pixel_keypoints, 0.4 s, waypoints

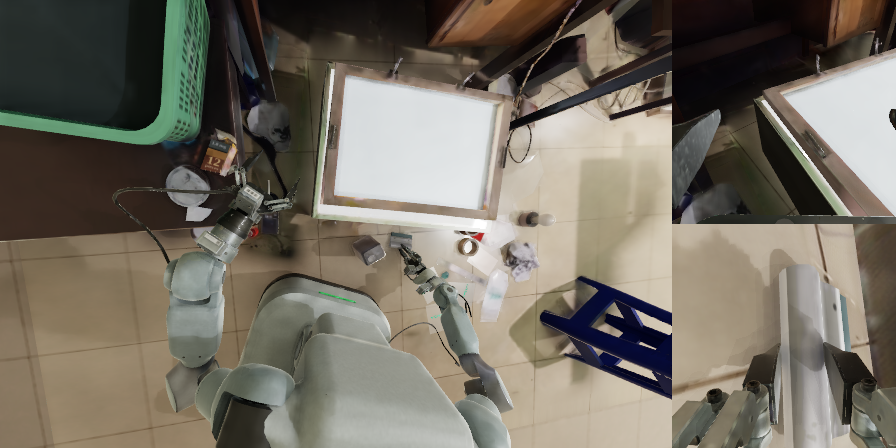R 331 119 1142, -50 -69 53, 21 -69 -70, 28. L -127 -139 524, 50 -82 27, 81 56 18, 101. Camera 1089, 15 8 -99

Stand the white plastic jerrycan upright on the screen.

R581562500563540504567529494
